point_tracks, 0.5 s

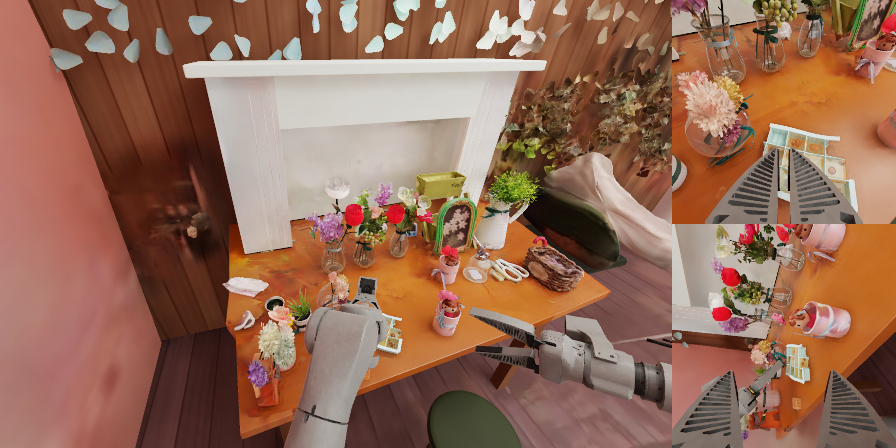R 322 245 615, -75 -5 66, 33 83 45, 119. L 82 254 736, 14 26 95, 98 11 -18, 12. Base. Camera 681, 0 -84 -54
0: (544.2, 351.2, 0.536)
1: (474.7, 311.0, 0.584)
2: (480.6, 351.1, 0.646)
10: (364.3, 321.1, 0.622)
11: (372.2, 318.6, 0.734)
12: (360.4, 316.6, 0.739)
base: (0.000, 0.000, 0.000)

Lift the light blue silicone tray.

0: (544.3, 351.2, 0.537)
1: (474.7, 311.0, 0.584)
2: (480.6, 351.1, 0.646)
10: (363.6, 313.8, 0.648)
11: (368.4, 313.2, 0.761)
12: (360.0, 312.0, 0.764)
